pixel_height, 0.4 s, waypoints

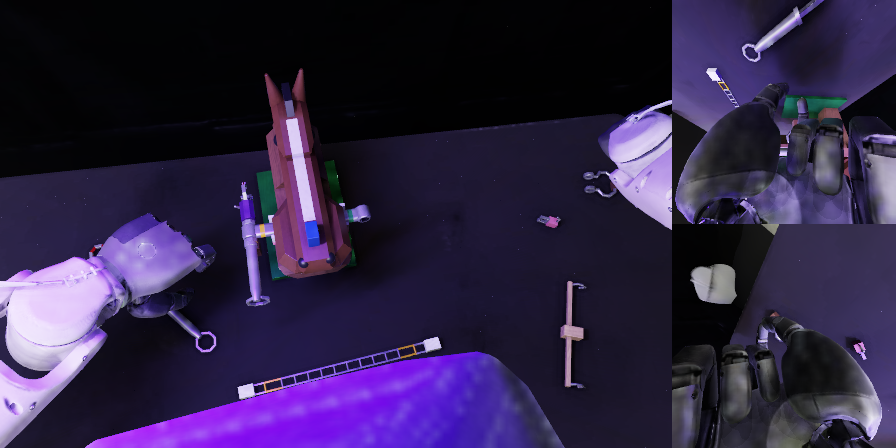R 469 757 439, 56 82 -6, -10 0 -99, 0, tips -41 -89 187, -40 -96 192, -27 -77 97, -7 -80 92, 12 -87 82. L -193 712 250, 8 98 17, 39 -19 90, 23, tips -46 75 188, -44 111 193, -27 81 96, -7 82 90, 12 88 79. Camera 798, 0 91 42, 100 0 0

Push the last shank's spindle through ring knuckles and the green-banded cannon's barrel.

R633175041500500500500t500501500i500500500 L183316044507524549503t500501500m500500500
